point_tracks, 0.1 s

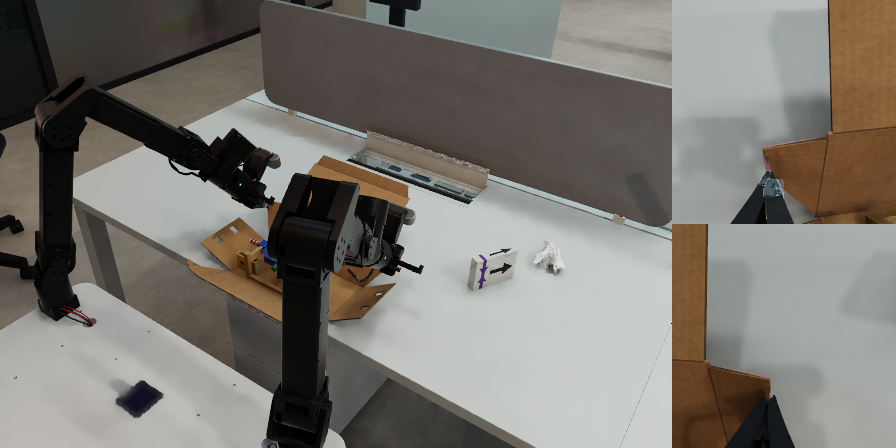R 108 68 1222, 36 14 92, 85 35 -39, 3. L -162 -46 1383, 47 37 80, 72 36 -59, 0. Camera 833, 0 -82 -57
0: (371.3, 252.7, 1.111)
1: (385.0, 256.2, 1.226)
2: (395.0, 260.4, 1.217)
10: (232.2, 181.2, 1.287)
11: (267.2, 205.3, 1.377)
12: (261.4, 202.3, 1.389)

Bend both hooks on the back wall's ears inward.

0: (356.8, 254.0, 1.114)
1: (383.2, 256.0, 1.220)
2: (391.4, 259.9, 1.209)
10: (234.4, 186.5, 1.269)
11: (266.9, 202.1, 1.372)
12: (260.0, 199.1, 1.381)
